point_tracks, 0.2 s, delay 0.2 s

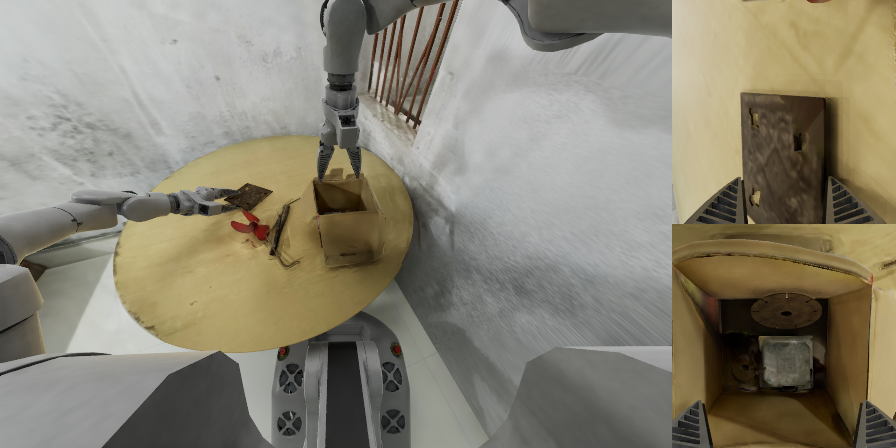R 9 -149 593, -1 62 79, -98 14 -12, 109. L -433 -106 814, 33 -17 93, -25 93 26, 58. Base. Head 0 50. Camera 598, 1 -65 -76
0: (339.7, 139.9, 0.499)
1: (358.6, 174.4, 0.601)
2: (318.5, 179.0, 0.586)
10: (209.8, 201.4, 0.703)
11: (235.1, 208.2, 0.825)
12: (237.2, 190.9, 0.804)
base: (0.000, 0.000, 0.000)
head: (0.000, 0.877)

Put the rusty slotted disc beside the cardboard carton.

0: (339.5, 140.0, 0.498)
1: (358.5, 174.5, 0.601)
2: (318.1, 179.1, 0.585)
10: (203.7, 201.5, 0.684)
11: (230.6, 208.2, 0.807)
12: (232.2, 190.0, 0.785)
base: (0.000, 0.000, 0.001)
head: (0.000, 0.876)
